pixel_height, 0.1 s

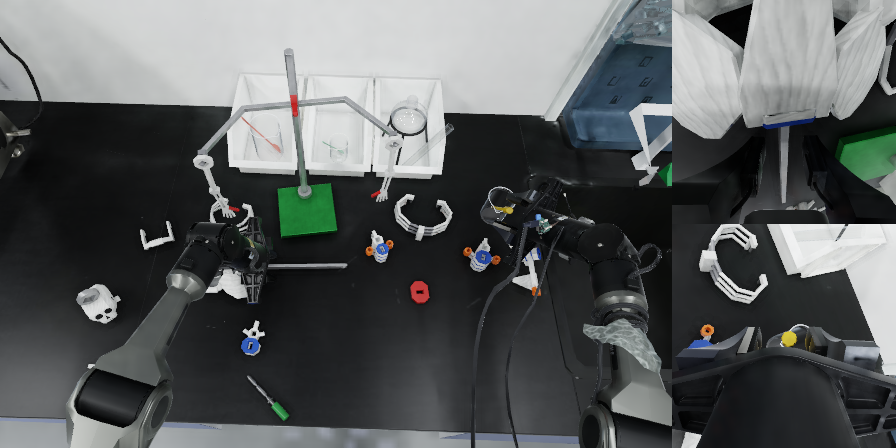R 319 703 400, -32 67 67, 42 -53 73, 38. L -133 816 339, 25 95 21, -4 -20 98, 31. Camera 839, 0 88 47, 100 0 0

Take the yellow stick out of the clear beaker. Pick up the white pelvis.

R506211137500500500462 L269266023500500500469
